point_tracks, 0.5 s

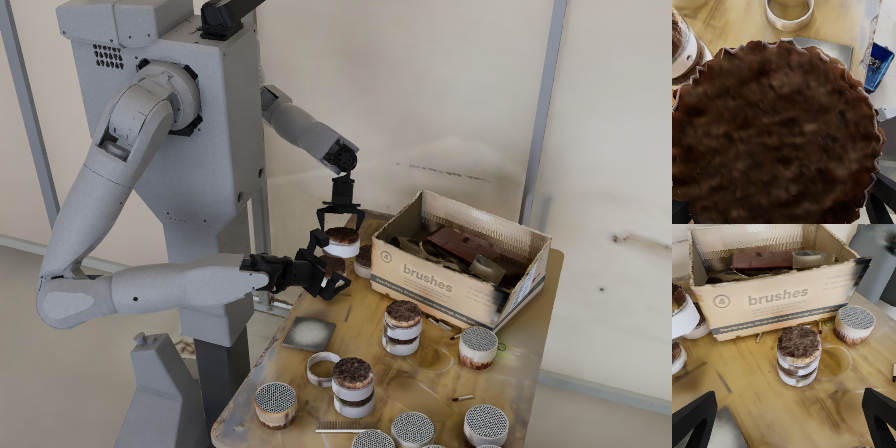R -4 117 1775, 71 6 70, 61 44 -66, 89. L 8 34 2060, -8 100 -3, -100 -8 3, 83. Camera 1403, 0 -83 -56
0: (295.6, 273.7, 1.691)
1: (320.4, 263.2, 1.811)
2: (349.1, 285.8, 1.738)
10: (342.7, 192.1, 2.064)
11: (320.1, 235.0, 2.062)
12: (358.2, 238.0, 2.059)

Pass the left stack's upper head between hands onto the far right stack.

0: (313.3, 262.0, 1.692)
1: (318.2, 251.9, 1.823)
2: (358.1, 265.8, 1.775)
10: (367.7, 210.2, 1.969)
11: (338.2, 250.1, 1.953)
12: (371.6, 257.8, 1.927)
